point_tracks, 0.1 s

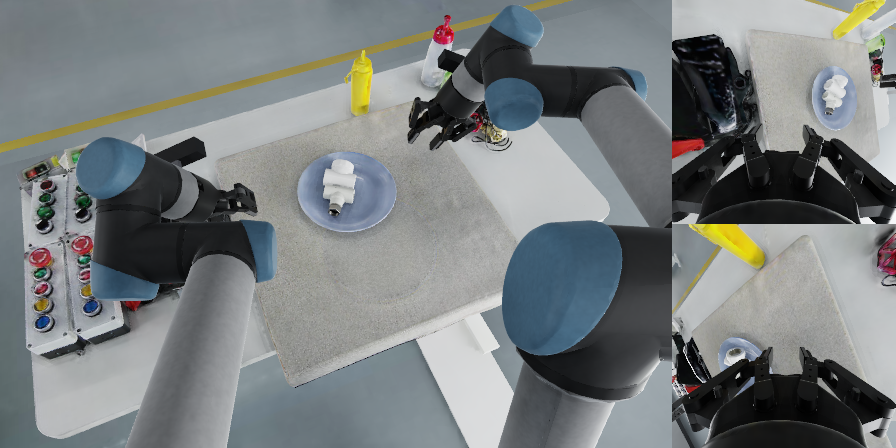R 182 -174 954, -36 46 81, 93 23 28, 43. L -181 -14 823, 33 19 93, 91 -33 -26, 63. Camera 845, 0 -53 -85
0: (458.0, 99.3, 0.857)
1: (411.0, 134.8, 0.945)
2: (437.8, 143.4, 0.963)
10: (192.3, 199.9, 0.712)
11: (254.1, 208.2, 0.812)
12: (214.3, 223.7, 0.833)

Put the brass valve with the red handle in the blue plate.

0: (460.1, 90.0, 0.856)
1: (420.3, 120.0, 0.965)
2: (451.1, 133.6, 0.966)
10: (151.8, 233.1, 0.667)
11: (222.1, 232.9, 0.775)
12: (165.5, 242.4, 0.794)
